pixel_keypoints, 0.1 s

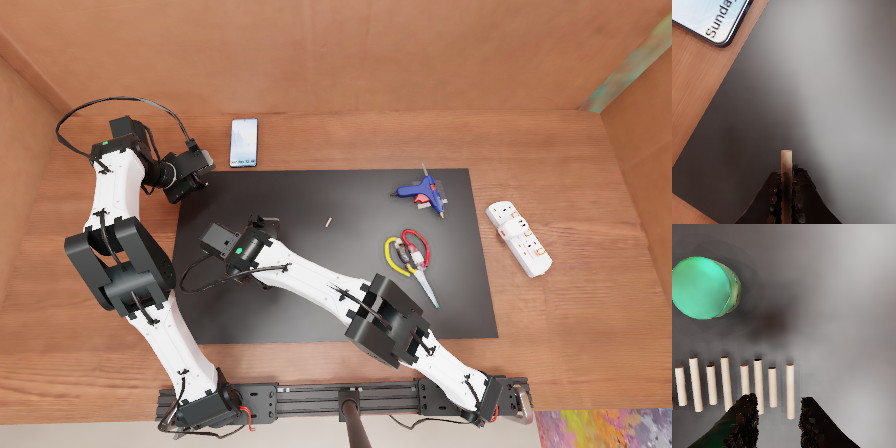R -160 94 814, -6 15 99, 100 2 5, 19. L -337 -96 866, 32 6 95, 52 82 -23, 4. Camera 853, 1 -36 -93

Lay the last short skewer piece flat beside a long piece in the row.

R446528506445526509466533504 L330474424368480441363474438
